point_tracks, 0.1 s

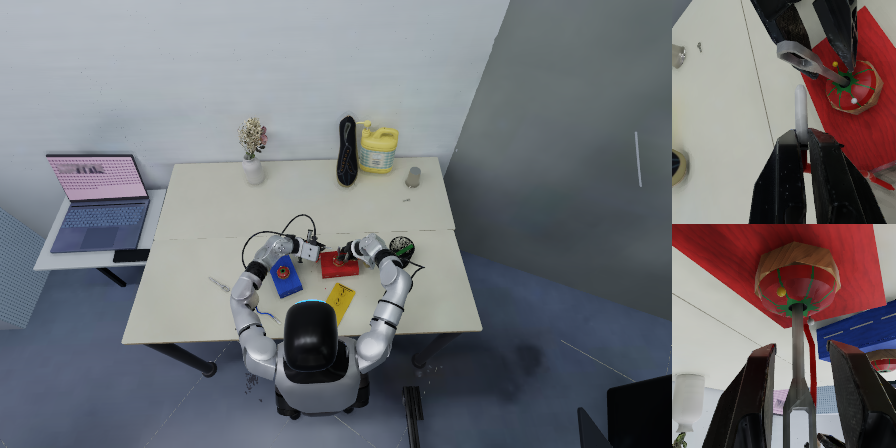R 18 109 1250, -57 25 78, -35 79 -51, 23. L -47 79 1218, 78 7 63, -19 97 14, 5. Camera 1213, -1 -54 -84
0: (362.8, 248.2, 1.156)
1: (343.2, 250.1, 1.261)
2: (339.0, 260.2, 1.239)
10: (292.3, 246.0, 1.143)
11: (321.6, 250.5, 1.220)
12: (322.9, 243.5, 1.217)

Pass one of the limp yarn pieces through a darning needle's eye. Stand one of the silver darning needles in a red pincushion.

0: (363.3, 247.7, 1.154)
1: (343.8, 249.7, 1.259)
2: (339.5, 259.9, 1.237)
10: (295.3, 246.4, 1.148)
11: (324.3, 250.2, 1.225)
12: (325.4, 244.6, 1.222)
